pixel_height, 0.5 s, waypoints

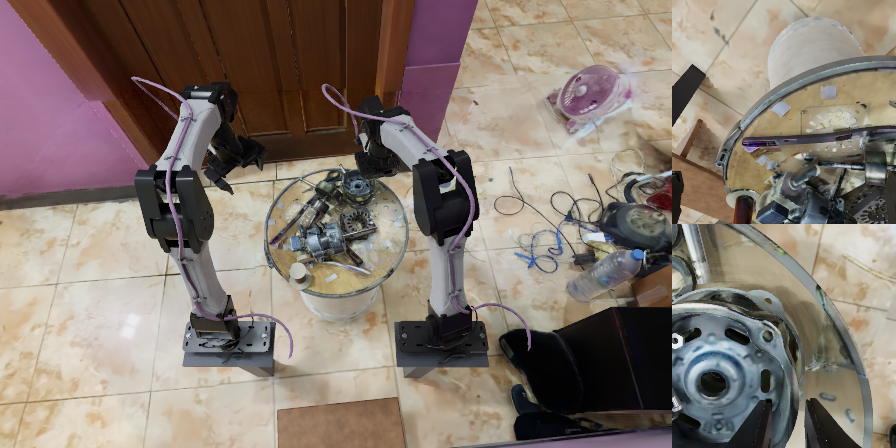R 78 877 590, -7 99 12, 96 3 29, 14. L -242 798 534, 12 99 -8, 69 -3 72, 89. Camera 968, -2 89 45, 100 2 0

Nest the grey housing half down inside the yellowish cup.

R385162162502501501501 L245178170500500500501
